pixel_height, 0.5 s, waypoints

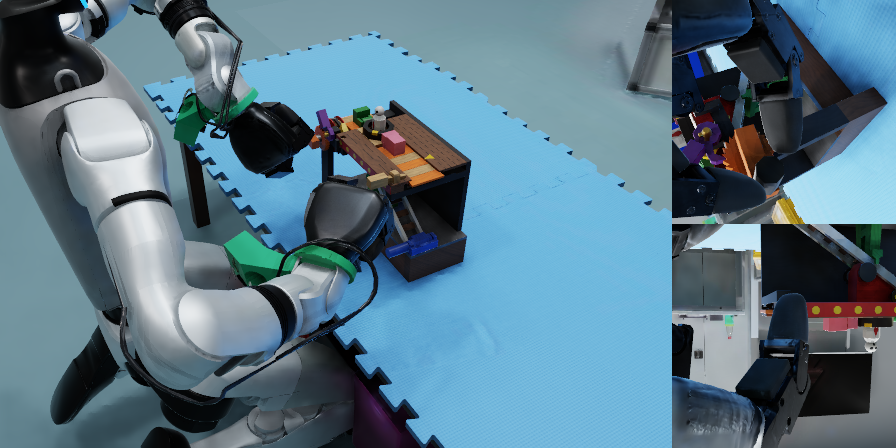R 16 513 640, 34 70 63, 1 -67 74, 51, tips 3 55 128, 0 115 121, -42 46 51. L -73 506 854, 43 32 85, -22 -87 44, 22, tips -5 -74 127, -5 -102 122, -46 -48 60. Camera 655, 0 62 79, 100 0 0

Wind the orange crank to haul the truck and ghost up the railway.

R349229142500500500506t500501500i500499500m500500500 L281138155500500500509t500500500
